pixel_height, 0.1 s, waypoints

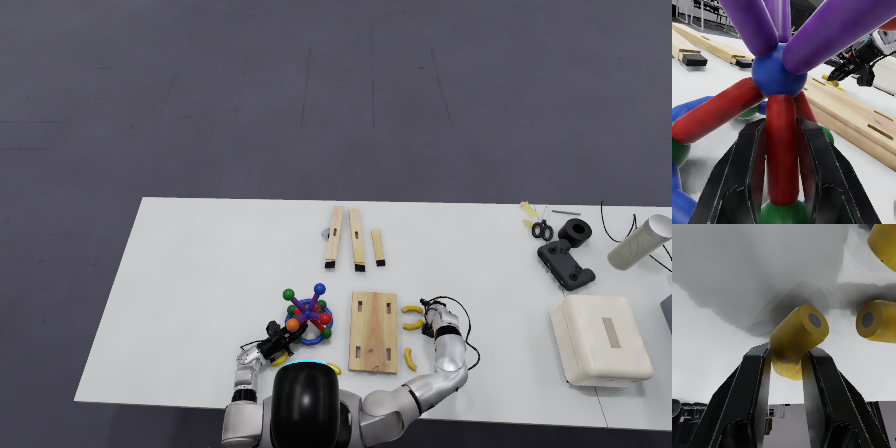R 301 1167 444, 20 86 46, -91 0 41, 16. L -93 1132 382, 82 0 58, 55 -33 -77, 17. Camera 1184, 0 84 54, 100 0 0

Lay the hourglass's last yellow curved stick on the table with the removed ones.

R436309016500500499484 L303325052499500500483
